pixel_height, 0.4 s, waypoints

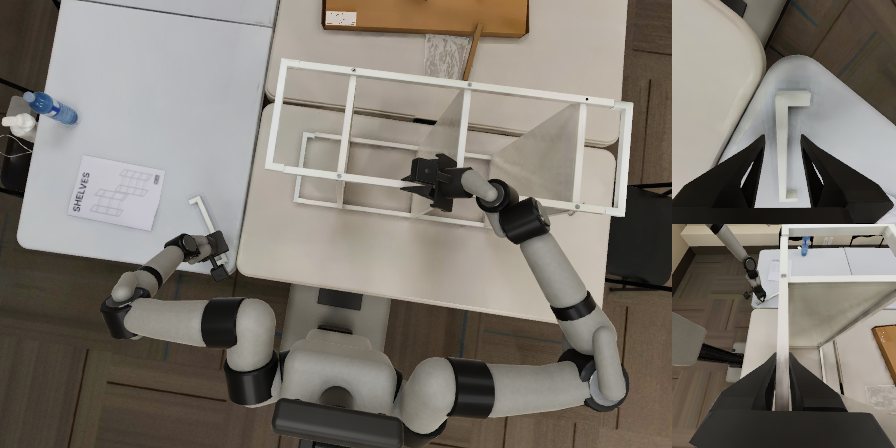R 142 800 150, -74 67 10, 13 0 99, 15. L -389 1274 34, -1 100 0, -91 -1 -42, 43. Camera 1309, 0 100 9, 100 0 0

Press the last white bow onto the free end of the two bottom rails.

R407185509500500500485 L219248018501500500501
